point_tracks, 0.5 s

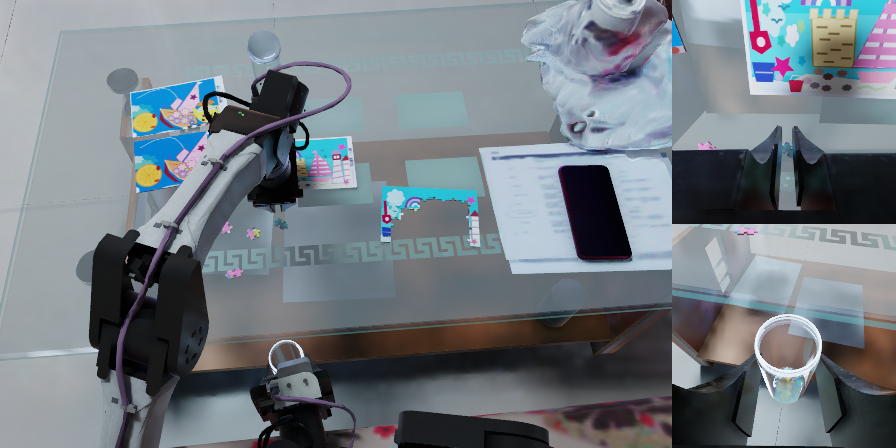R -69 205 838, -25 -77 59, 97 -24 10, 51. L -93 -33 911, -3 13 99, 100 -8 4, 10. Camera 794, -1 -49 -87
0: (306.6, 447.2, 0.768)
1: (264.9, 371.2, 0.835)
2: (312.3, 358.6, 0.842)
10: (270.9, 188.3, 0.792)
11: (286.5, 202.3, 0.911)
12: (267.6, 203.7, 0.910)

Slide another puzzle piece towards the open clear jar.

0: (306.6, 447.4, 0.768)
1: (268.7, 370.2, 0.835)
2: (308.6, 359.6, 0.841)
10: (273.3, 203.5, 0.791)
11: (288.9, 217.5, 0.910)
12: (269.6, 218.7, 0.909)
